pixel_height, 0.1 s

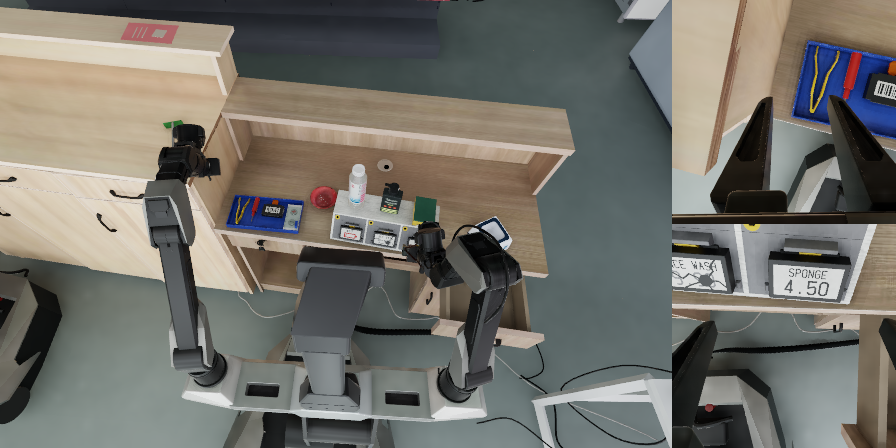R 253 970 494, 5 73 68, 99 3 -10, 95. L -394 843 694, -10 84 54, 99 5 11, 32. Camera 1104, -1 86 51, 100 1 0

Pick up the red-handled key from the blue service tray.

R412247121501500498501 L219177224494505499499
